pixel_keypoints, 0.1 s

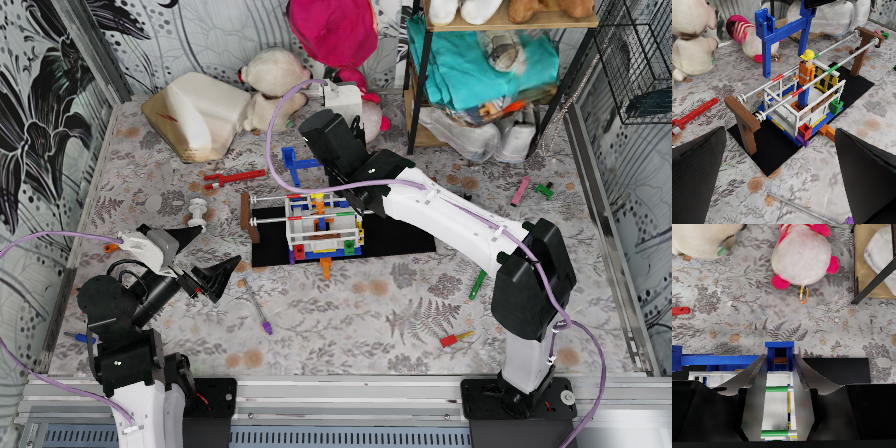R 14 -139 907, -4 -55 84, 99 -11 -3, 20. L -204 35 823, 62 -70 35, 78 53 -33, 89. Camera 963, -3 -49 -87

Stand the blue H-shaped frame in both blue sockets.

R509428521501395526511393528 L326611500404559499357504501
